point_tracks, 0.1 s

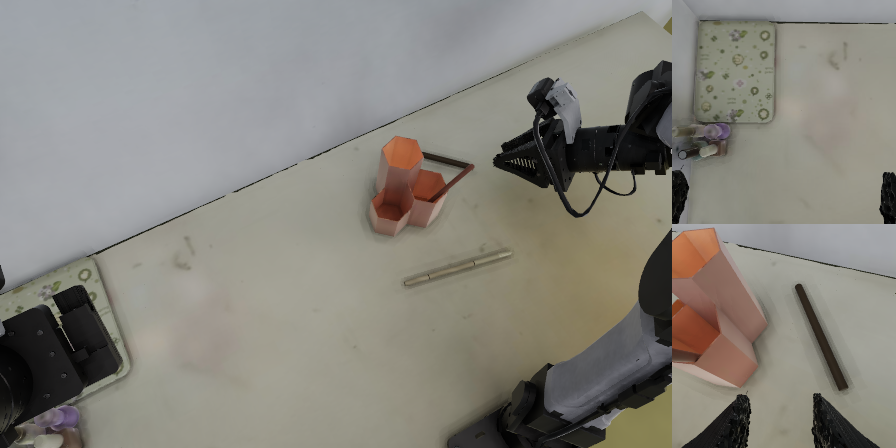R 246 -99 683, -74 -4 67, 54 -63 56, 33. L -245 101 386, -24 -3 97, 88 -43 21, 94. Camera 700, 0 -41 -91
0: (599.2, 149.5, 0.602)
1: (500.2, 165.6, 0.668)
2: (512.6, 145.5, 0.697)
10: (-43.1, 407.7, 0.270)
11: (103.9, 315.8, 0.398)
12: (-37.8, 382.9, 0.374)

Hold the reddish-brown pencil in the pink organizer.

0: (610.6, 163.3, 0.565)
1: (503.1, 170.6, 0.626)
2: (518.4, 154.6, 0.661)
10: (-43.4, 407.9, 0.270)
11: (103.7, 315.7, 0.398)
12: (-38.1, 382.9, 0.374)
